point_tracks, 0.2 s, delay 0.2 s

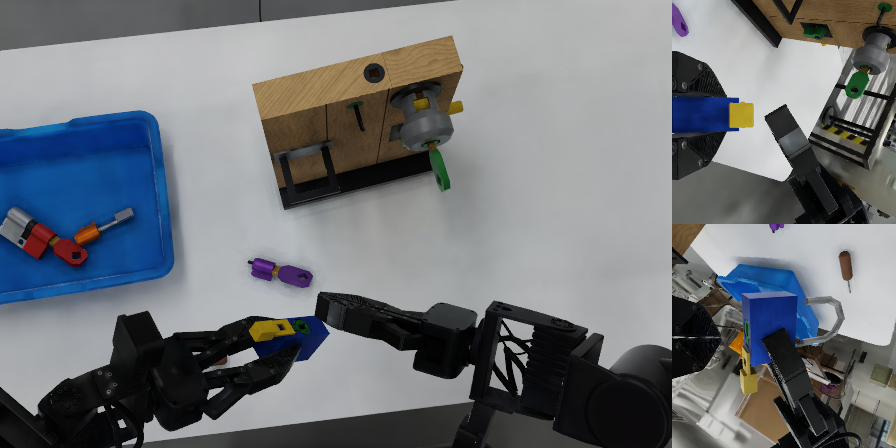R -8 92 925, -92 -23 33, -37 15 -92, 0. L -60 135 952, 82 -24 51, 51 72 -48, 28. Camera 1178, 0 -22 -98
0: (431.9, 336.5, 0.885)
1: (331.8, 304.7, 0.934)
2: (325.0, 309.1, 0.915)
10: (186.6, 378.1, 0.891)
11: (293.2, 359.3, 0.940)
12: (273.2, 326.2, 0.963)

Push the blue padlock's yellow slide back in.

0: (404.7, 351.4, 0.819)
1: (310.2, 311.9, 0.886)
2: (299.6, 315.0, 0.869)
10: (186.5, 378.1, 0.891)
11: (287.3, 349.5, 0.947)
12: (278.9, 335.7, 0.957)
